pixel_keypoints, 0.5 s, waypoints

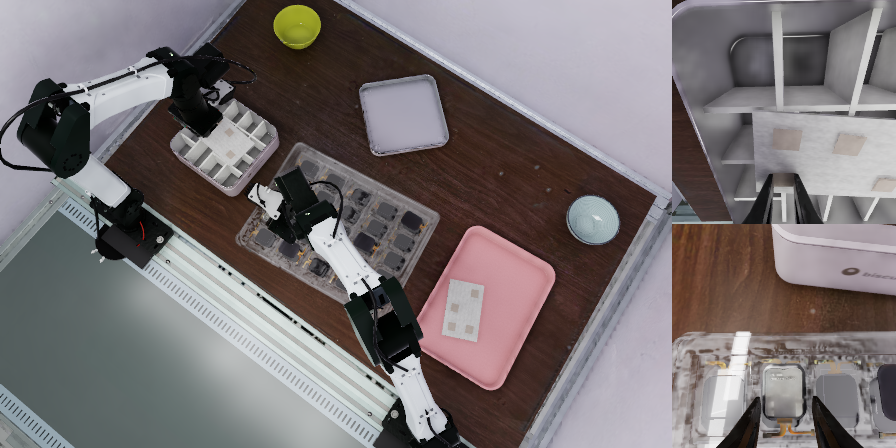R -129 -17 1206, -45 -1 89, 49 -84 24, 41. L -298 -211 1214, 0 29 96, 79 59 -18, 16. Camera 1175, 0 -28 -96

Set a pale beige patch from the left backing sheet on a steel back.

R472488448441497453454464448 L350321467375360473367348472
